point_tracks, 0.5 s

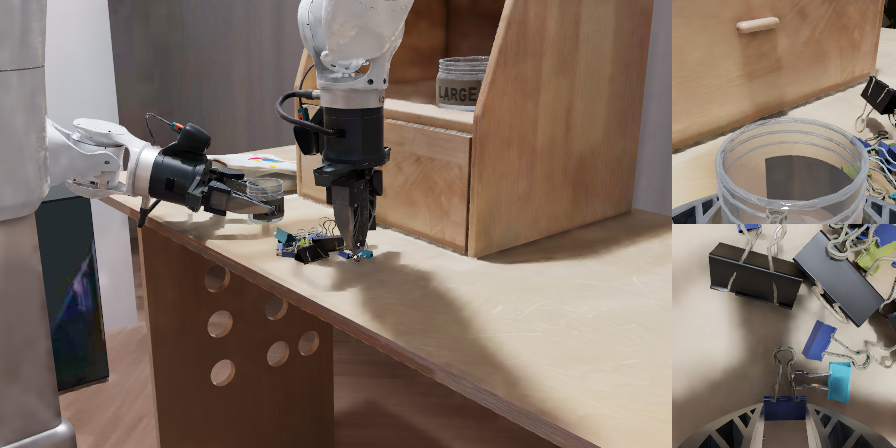R 28 24 929, 0 96 28, 53 -23 82, 18. L -101 -27 1075, 96 26 -1, -9 29 -95, 50. Camera 323, -1 -96 -29
0: (359.3, 146.5, 0.896)
1: (350.6, 247.4, 0.913)
2: (366.1, 239.5, 0.944)
10: (183.6, 182.6, 1.076)
11: (260.4, 211.6, 1.041)
12: (269.4, 198.5, 1.108)

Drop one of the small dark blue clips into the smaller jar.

0: (317.3, 81.1, 0.936)
1: (312.7, 178.7, 0.957)
2: (324.4, 173.2, 0.985)
10: (183.5, 182.6, 1.076)
11: (263.0, 207.5, 1.061)
12: (266.7, 202.0, 1.088)
